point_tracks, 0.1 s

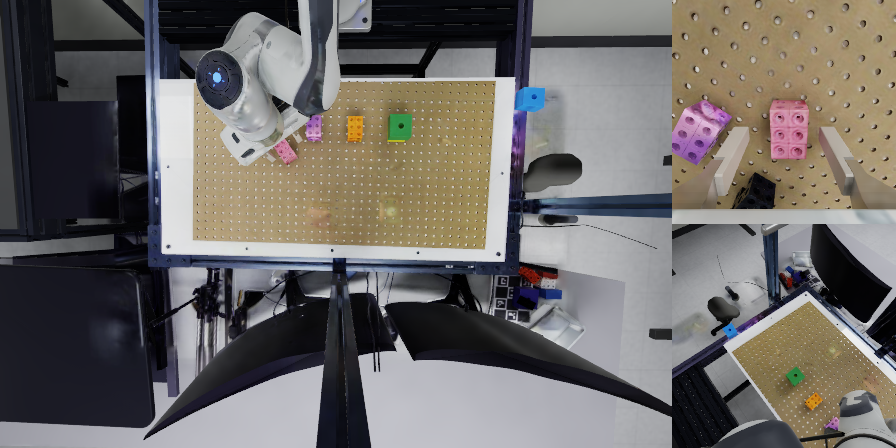R -147 -218 638, 4 -7 100, -82 57 7, 79. Camera 694, -1 6 -100
0: (270.8, 133.4, 0.518)
1: (298.5, 137.4, 0.634)
2: (270.7, 157.8, 0.641)

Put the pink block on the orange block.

0: (272.5, 136.6, 0.538)
1: (298.3, 140.4, 0.655)
2: (270.8, 160.0, 0.660)
